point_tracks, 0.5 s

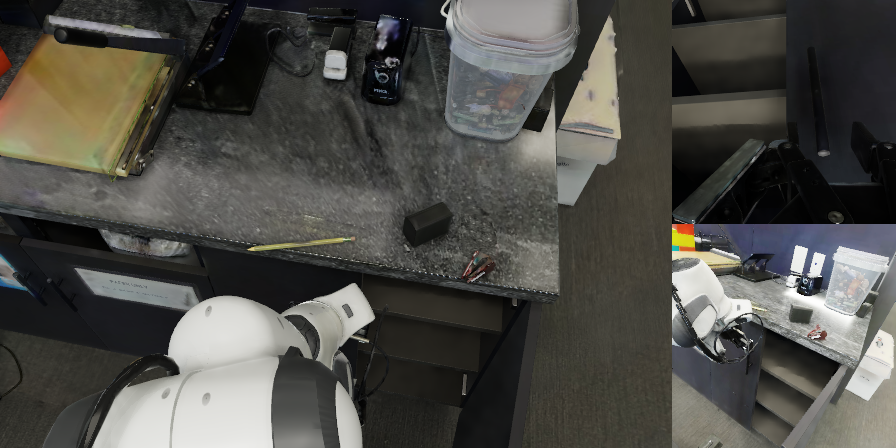R -1 172 1056, 15 8 99, -96 -24 17, 45. Camera 1110, 0 -56 -83
0: (324.2, 323.7, 0.938)
1: (352.5, 322.9, 1.051)
2: (318.5, 313.3, 1.062)

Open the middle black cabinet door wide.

0: (326.5, 317.0, 0.963)
1: (354.4, 314.0, 1.076)
2: (321.0, 304.8, 1.087)
